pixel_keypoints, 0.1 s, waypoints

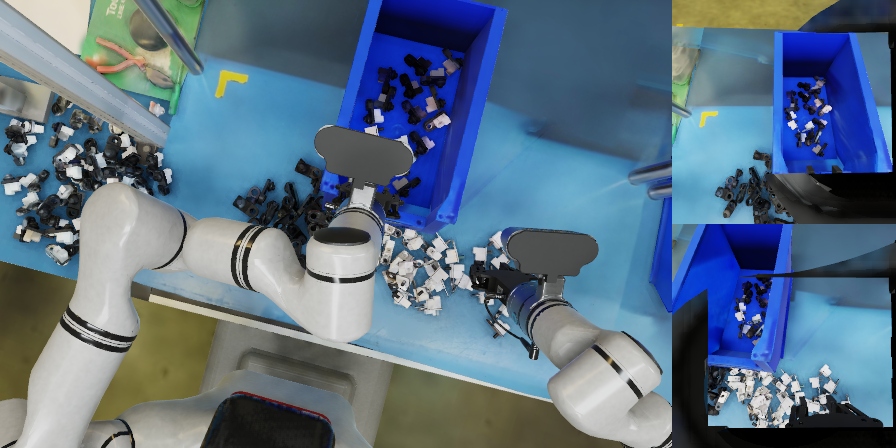R 228 67 816, -5 -22 98, 99 7 7, 32. L 49 -44 770, 15 -27 95, 97 25 -8, 30. Camera 979, 0 -5 -100

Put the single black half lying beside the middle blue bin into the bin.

done
